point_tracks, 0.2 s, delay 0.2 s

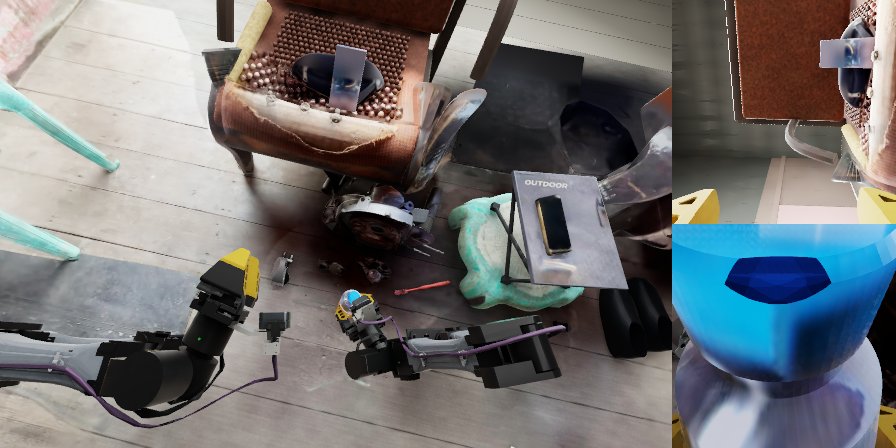R 44 218 841, -43 -61 66, 89 -42 19, 59. L -133 56 462, 40 -87 30, -6 30 95, 56. Camera 1057, 7 -36 -93
0: (374.4, 341.3, 0.762)
1: (339.2, 310.3, 0.834)
2: (364.4, 296.7, 0.849)
10: (206.5, 339.2, 0.427)
11: (252.9, 265.4, 0.498)
12: (242.1, 256.3, 0.426)

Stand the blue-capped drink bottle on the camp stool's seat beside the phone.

0: (375.9, 341.1, 0.744)
1: (347.1, 304.9, 0.819)
2: (359.7, 298.4, 0.826)
10: (206.5, 339.2, 0.427)
11: (253.0, 265.4, 0.499)
12: (242.1, 256.2, 0.426)
